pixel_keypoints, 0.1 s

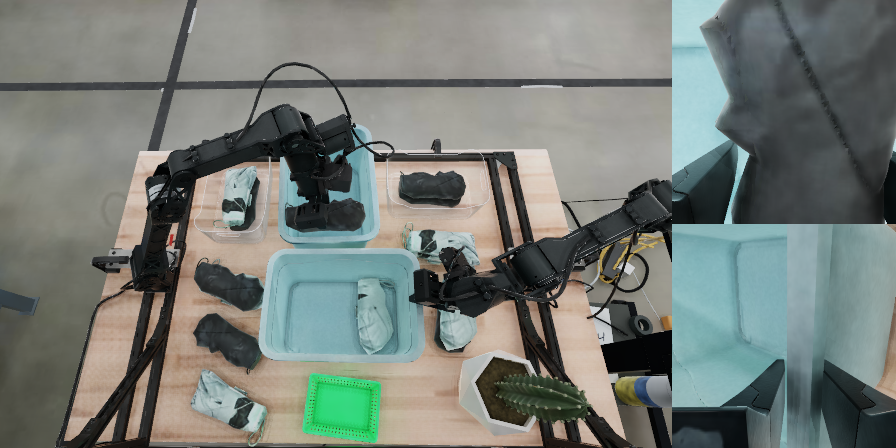R 166 156 762, -67 28 68, 74 29 61, 16. L -26 -20 810, 27 66 71, -6 74 -67, 62. Camera 934, -1 -41 -91

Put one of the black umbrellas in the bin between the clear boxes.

R634600500577612506584614494 L474421520490493534491473501
